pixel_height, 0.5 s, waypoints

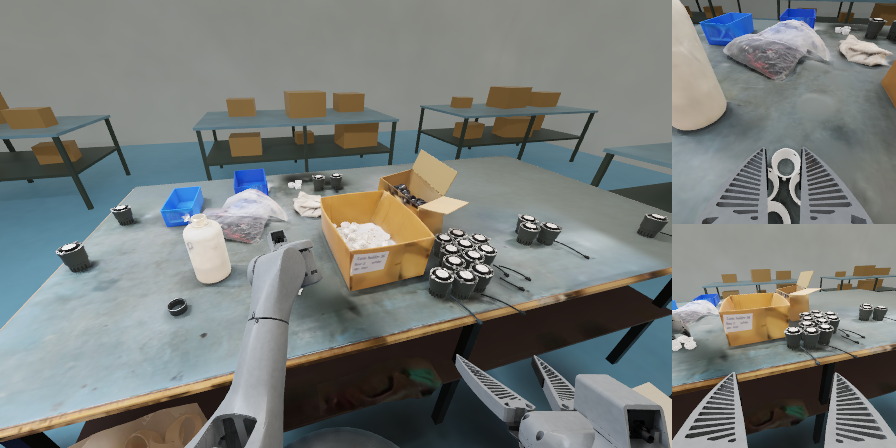R 273 426 273, -2 38 92, 100 3 1, 119. L -183 542 638, -34 65 68, 89 0 45, 45. Base. Camera 570, 0 50 86, 100 -1 0

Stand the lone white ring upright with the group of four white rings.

R499364143500500500500 L275266052500501499525 B500500500
